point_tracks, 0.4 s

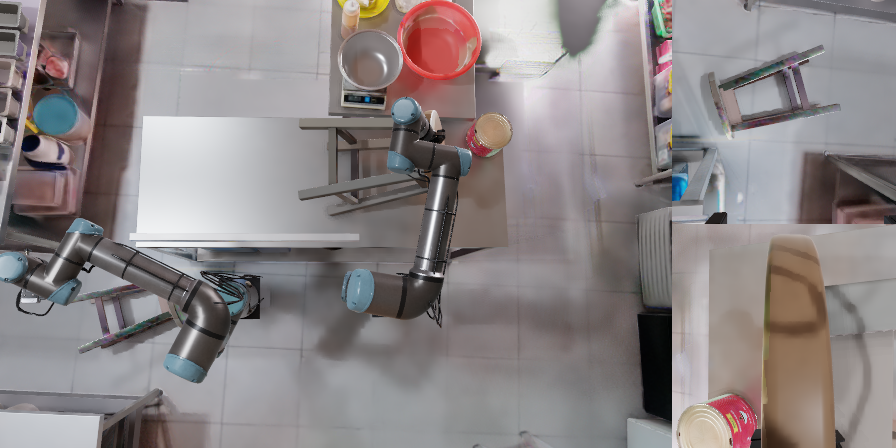R 297 -256 1560, 37 14 92, -93 7 36, 34. L -871 153 1480, -24 15 96, -97 -2 -24, 88. Camera 2736, 4 -15 -99
0: (420.3, 133.0, 1.449)
1: (436.5, 143.5, 1.550)
2: (419.7, 145.7, 1.570)
10: (37.0, 271.7, 1.365)
11: (31.3, 274.0, 1.467)
12: (70.4, 274.0, 1.493)

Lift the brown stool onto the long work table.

0: (430.5, 134.6, 1.464)
1: (438.7, 145.8, 1.573)
2: (432.4, 146.4, 1.580)
10: (36.9, 271.7, 1.365)
11: (31.3, 274.1, 1.467)
12: (70.3, 274.0, 1.493)
